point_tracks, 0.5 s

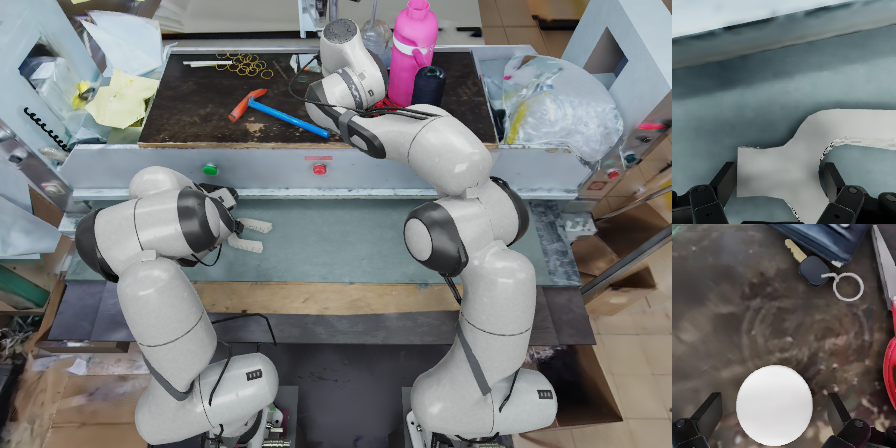R 15 -308 1151, 2 22 97, 100 0 -2, 88. L -360 17 1343, 7 27 96, 98 18 -12, 76. Camera 1203, -2 -51 -86
0: (340.6, 92.5, 1.034)
1: (322.1, 115.4, 1.153)
2: (360.2, 115.3, 1.150)
10: (214.2, 219.1, 1.227)
11: (241.1, 231.9, 1.337)
12: (213.6, 226.7, 1.349)

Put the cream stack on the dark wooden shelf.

0: (340.9, 92.5, 1.035)
1: (322.4, 115.3, 1.153)
2: (360.5, 115.2, 1.150)
10: (214.1, 219.0, 1.227)
11: (233.7, 230.4, 1.340)
12: (220.9, 228.0, 1.345)
